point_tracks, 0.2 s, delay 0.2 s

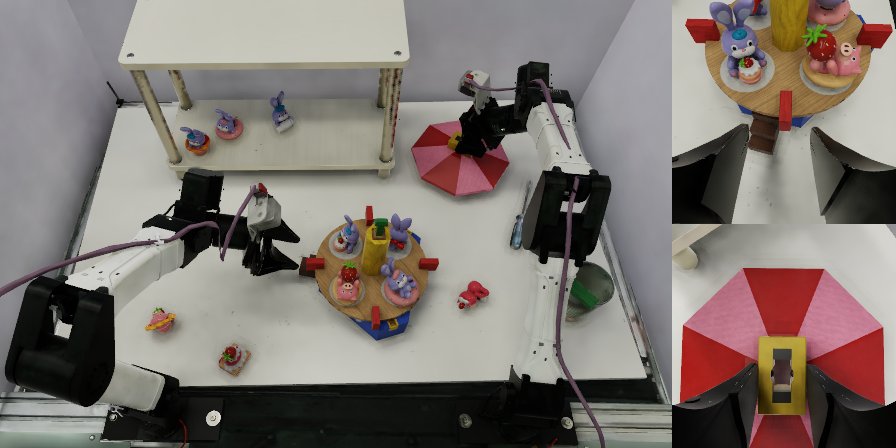R 281 -182 1113, -62 -3 79, 57 -71 42, 36. L -78 46 921, 95 13 28, 4 85 -53, 51. Camera 942, -1 -53 -85
0: (513.9, 134.3, 1.018)
1: (458.8, 148.8, 1.101)
2: (470.7, 132.4, 1.124)
10: (225.6, 241.8, 0.887)
11: (292.9, 267.3, 0.902)
12: (292.9, 232.8, 0.940)

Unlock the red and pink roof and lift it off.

0: (510.6, 142.2, 1.037)
1: (458.0, 153.3, 1.122)
2: (466.1, 141.7, 1.139)
10: (252.2, 225.6, 0.901)
11: (321.4, 244.2, 0.909)
12: (316.6, 206.4, 0.948)
